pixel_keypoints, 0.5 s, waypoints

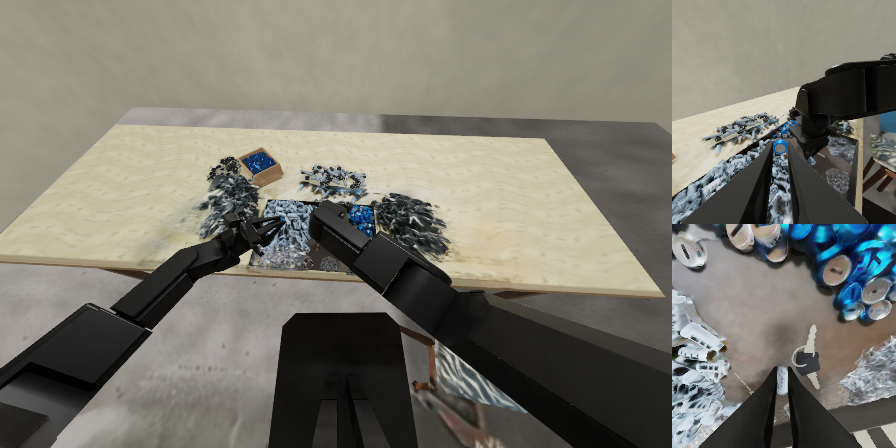R -9 57 655, 1 50 87, 85 46 -27, 11. L -157 -7 520, 82 -50 29, 58 71 -41, 15. Base. Camera 614, 0 -50 -87

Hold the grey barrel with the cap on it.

R498499491496524488500528493 L405530502448499512444492499 B500500500
